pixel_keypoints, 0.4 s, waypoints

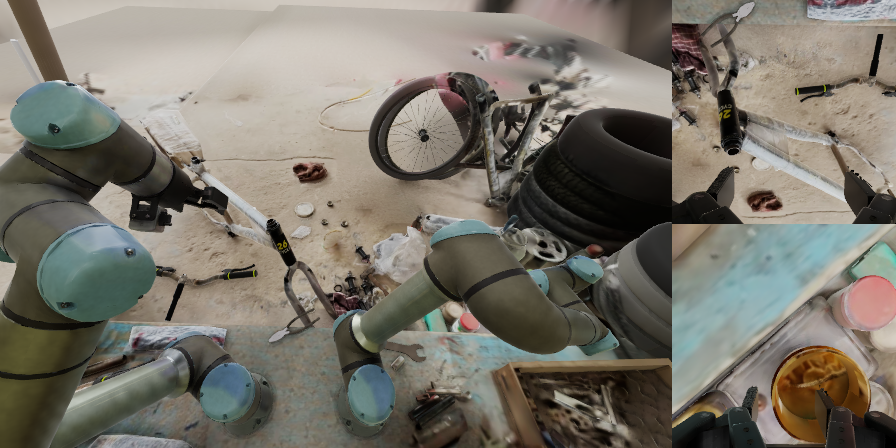R 674 327 925, -4 67 75, -74 -52 43, 50. L -298 -33 565, -2 26 96, -100 -5 -1, 87. Camera 1088, 3 -67 -74

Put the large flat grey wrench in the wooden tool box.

R689606421678634438656625419 L335445500344476500392480500
